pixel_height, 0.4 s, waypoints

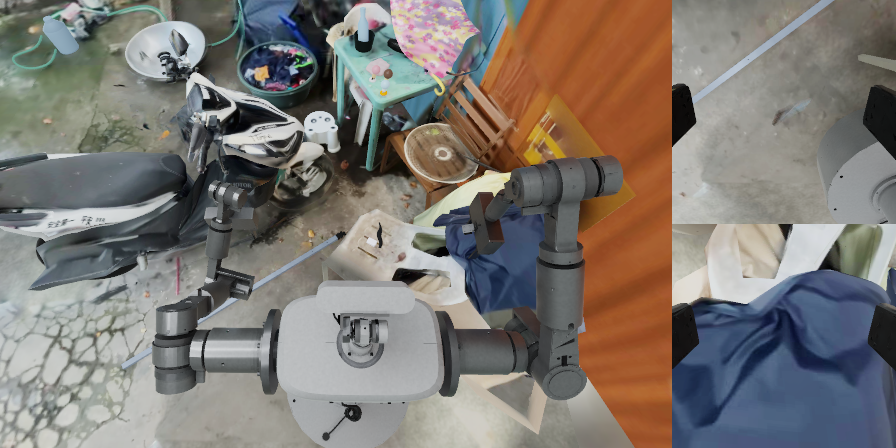R 433 1051 492, -1 100 -1, 1 1 100, 94. L -371 1208 600, 0 100 1, 100 0 -1, 94. Camera 1843, -1 88 47, 100 1 0

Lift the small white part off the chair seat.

R471242793 L248234619503501502500
